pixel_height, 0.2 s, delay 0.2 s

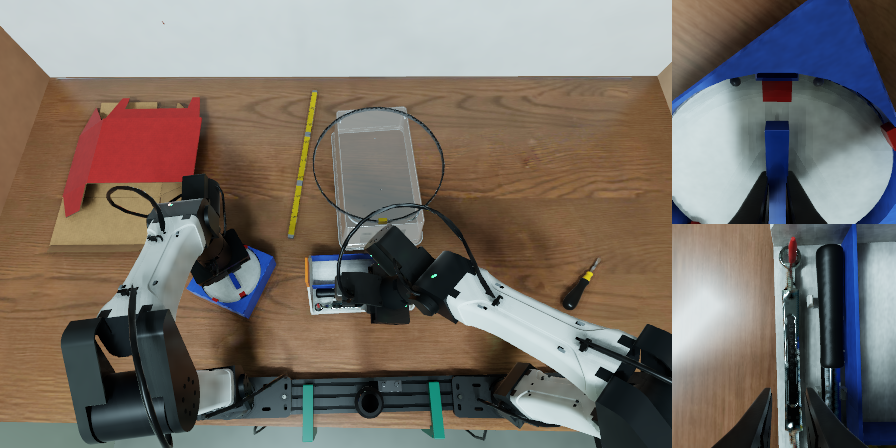R 45 744 136, -45 89 -2, -2 1 100, 18. L -229 756 204, -2 100 -3, 84 3 54, 9. Camera 820, -2 93 37, 100 2 0

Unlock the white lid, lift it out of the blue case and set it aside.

R346265184485521515491 L216257063503503498491
